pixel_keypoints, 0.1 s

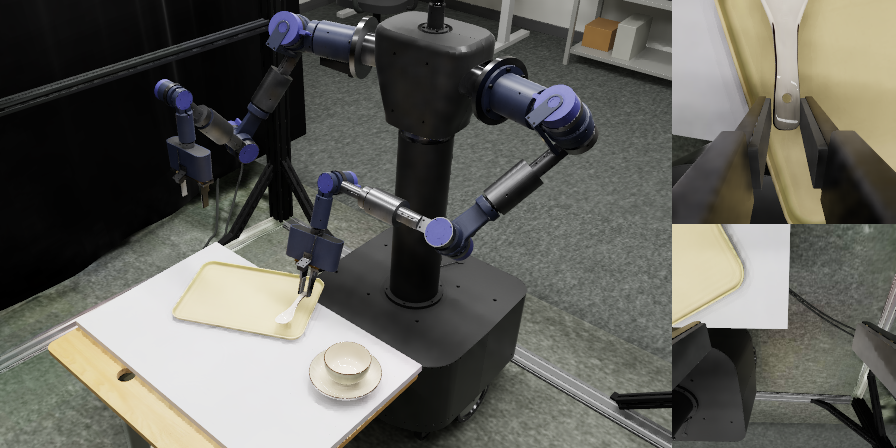R -415 -79 2140, 0 84 55, -75 -36 55, 90. L -85 183 2002, -20 94 26, -84 -30 44, 18. Camera 1343, 0 -83 -56

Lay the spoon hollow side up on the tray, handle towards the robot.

R354405499371469499347450499 L478541502467599500473603504
